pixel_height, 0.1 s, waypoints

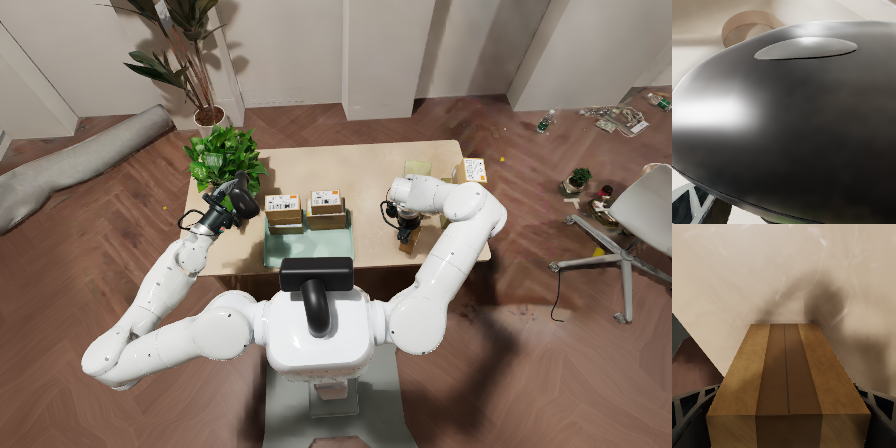R 251 1167 613, 15 99 -7, 44 0 90, 64. L -311 908 643, 53 -11 84, 50 84 -21, 50. Camera 1256, -1 87 49, 100 2 0

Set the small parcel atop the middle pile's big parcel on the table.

R411235089500499500517 L240188348501500501455
